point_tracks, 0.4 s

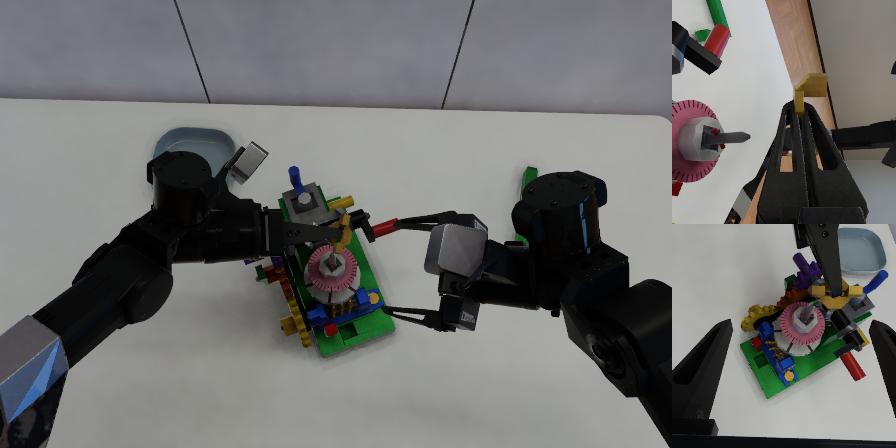R 67 45 637, -84 -3 54, 18 -96 23, 87. L -9 11 715, 96 -3 29, 28 -6 -96, 5. Camera 894, 0 -38 -93
0: (515.9, 276.3, 0.572)
1: (392.3, 318.2, 0.625)
2: (408.6, 218.2, 0.649)
10: (224.7, 236.9, 0.680)
11: (331.6, 232.8, 0.703)
12: (325.8, 233.8, 0.727)

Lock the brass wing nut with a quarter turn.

0: (515.9, 276.2, 0.572)
1: (392.3, 318.0, 0.625)
2: (408.5, 218.3, 0.649)
10: (231.8, 255.5, 0.671)
11: (340.9, 248.6, 0.684)
12: (337.8, 250.5, 0.703)
